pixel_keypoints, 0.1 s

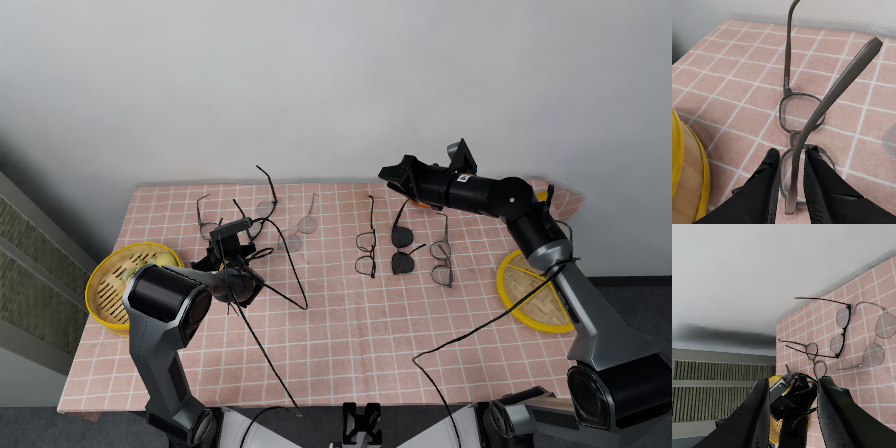R 99 -83 732, -71 -23 67, 53 46 72, 26. L -287 50 976, -50 -33 80, 86 -31 40, 14. Camera 923, -1 -56 -83

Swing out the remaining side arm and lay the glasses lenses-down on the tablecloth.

R642492456574450460585473467 L398567480393530485373540478
